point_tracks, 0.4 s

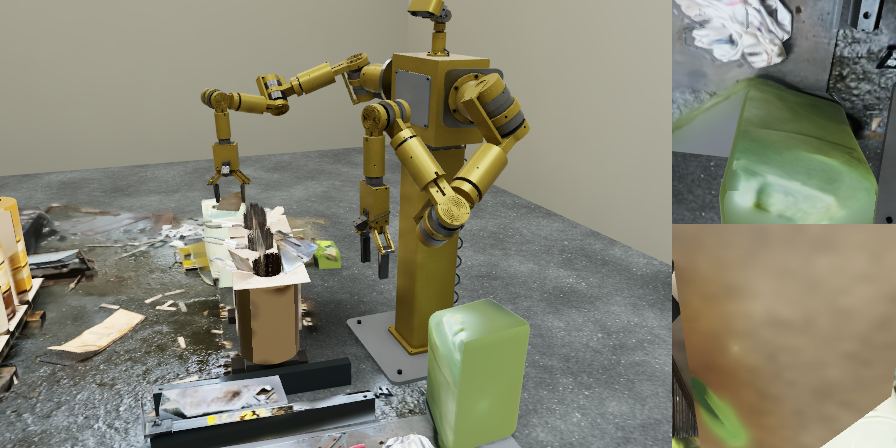R -384 -79 2168, 3 91 40, -100 3 2, 81. L 93 116 1440, 2 94 34, -35 -31 88, 91. Camera 1161, 0 -94 -34
0: (227.9, 171.4, 2.119)
1: (245.1, 202.1, 2.167)
2: (217.5, 202.8, 2.169)
10: (374.2, 225.5, 1.400)
11: (365.3, 263.4, 1.489)
12: (383.9, 280.8, 1.391)

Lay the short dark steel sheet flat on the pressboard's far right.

0: (227.3, 193.8, 2.134)
1: (242.4, 222.8, 2.192)
2: (218.4, 225.1, 2.177)
10: (374.1, 225.7, 1.402)
11: (365.1, 263.5, 1.491)
12: (383.7, 280.9, 1.394)
